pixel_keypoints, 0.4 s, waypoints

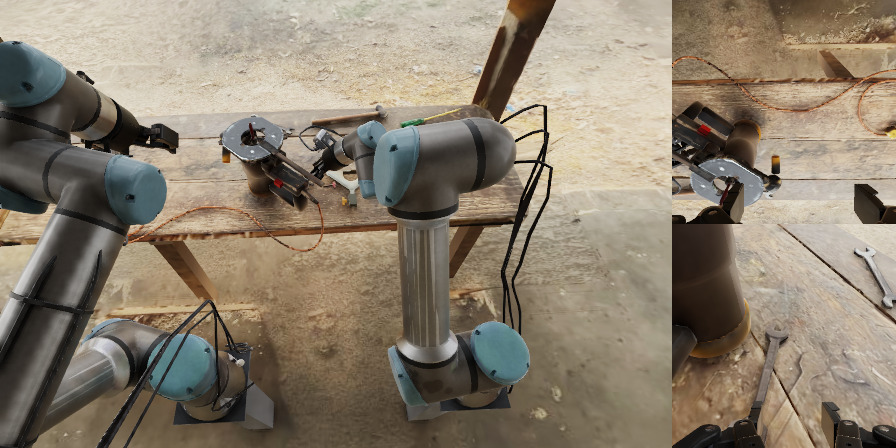R -77 -171 1199, -57 19 80, 43 -76 49, 52. L -366 -148 734, 0 8 100, -100 4 0, 88. Camera 947, 0 -54 -84

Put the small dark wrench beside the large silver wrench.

R500413487472444486484418490
